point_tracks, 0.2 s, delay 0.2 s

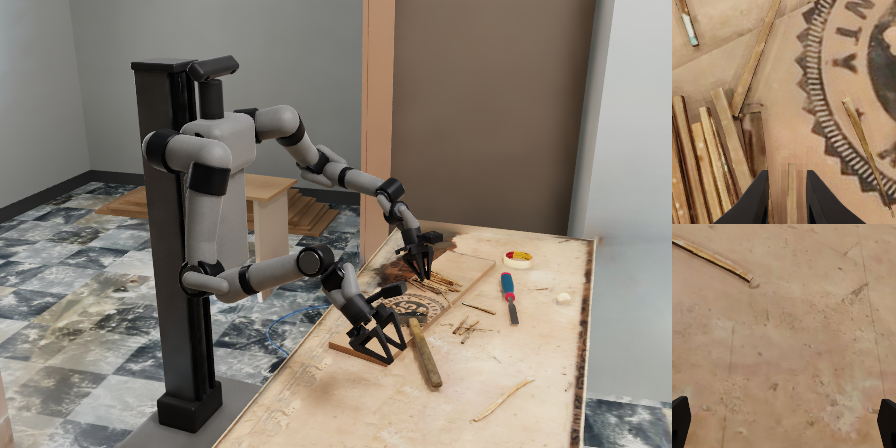R 117 254 1359, 66 73 -16, -36 13 -92, 89. L 242 143 1863, 27 95 -14, -86 18 -47, 17. Base. Camera 835, 0 -94 -34
0: (354.5, 306.2, 1.378)
1: (402.1, 343.7, 1.410)
2: (386.7, 360.0, 1.309)
10: (411.9, 234.3, 1.880)
11: (419.1, 277.7, 1.855)
12: (430.0, 274.8, 1.872)
base: (0.000, 0.000, 0.000)

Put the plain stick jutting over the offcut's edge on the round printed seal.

0: (354.5, 306.2, 1.378)
1: (402.1, 343.8, 1.409)
2: (386.6, 360.1, 1.309)
10: (411.8, 238.3, 1.884)
11: (419.0, 281.7, 1.859)
12: (430.1, 278.6, 1.876)
